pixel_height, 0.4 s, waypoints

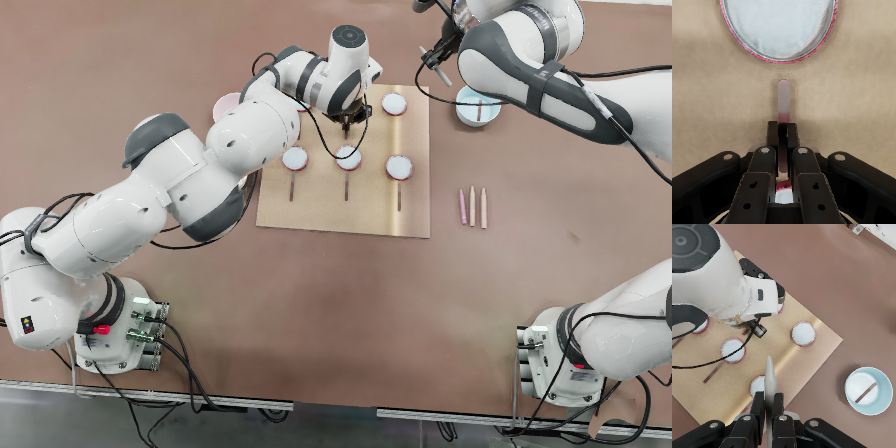R 201 825 613, -19 96 22, 76 0 65, 9. L 35 1181 673, 1 100 -2, 100 -1 -5, 7. Camera 1206, 1 95 32, 100 -1 0

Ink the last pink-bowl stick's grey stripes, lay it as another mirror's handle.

R435061381500500500491 L346124020502500502493
